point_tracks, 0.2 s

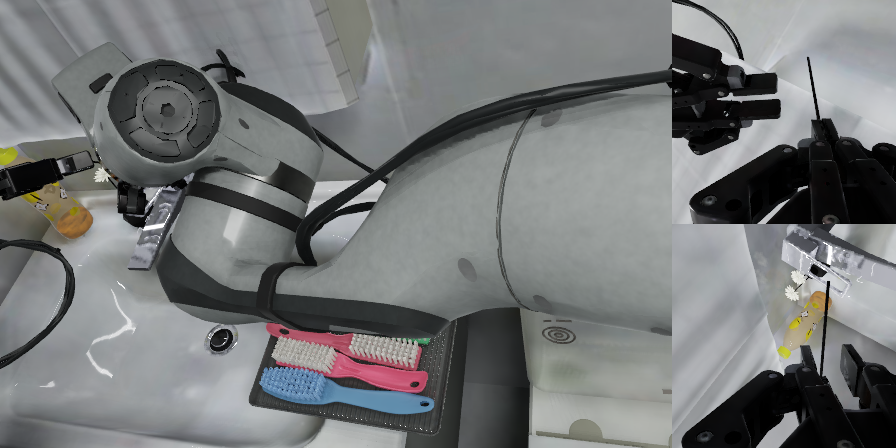R -246 -78 690, -40 -1 92, -7 100 -2, 25. L -313 -77 710, 88 -34 34, -39 -9 92, 2. Camera 715, -29 -61 -74
0: (138.5, 147.6, 0.580)
1: (131.8, 140.1, 0.690)
2: (128.8, 177.8, 0.689)
10: (-24.5, 193.4, 0.669)
11: (81.7, 161.6, 0.720)
12: (81.4, 161.4, 0.700)

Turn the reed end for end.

0: (138.1, 146.9, 0.580)
1: (131.1, 138.9, 0.690)
2: (128.1, 177.1, 0.689)
10: (-26.9, 192.5, 0.668)
11: (79.4, 160.0, 0.717)
12: (79.1, 159.9, 0.699)
